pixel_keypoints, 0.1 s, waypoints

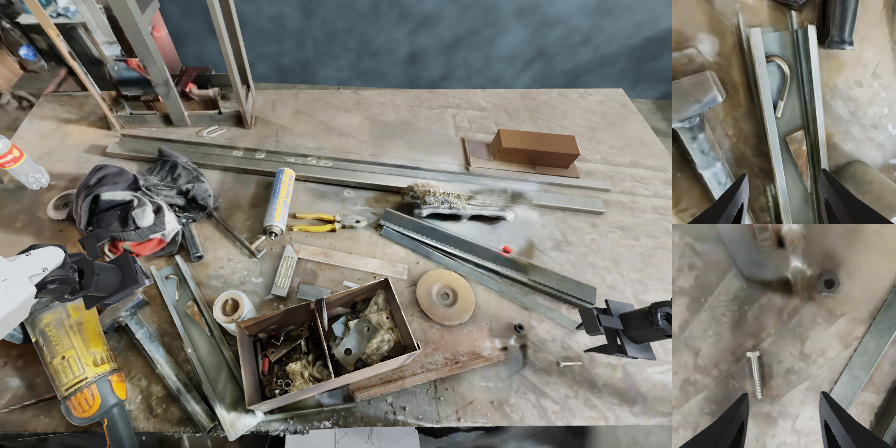R 516 237 682, -29 50 82, 7 -84 54, 43. L -410 127 692, 9 28 96, 87 -49 6, 43. Base. Head 0 58. Camera 807, 0 -53 -85

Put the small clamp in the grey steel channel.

R811664503754705506745663501 L254578487315575491284600490 B500500499 E500500
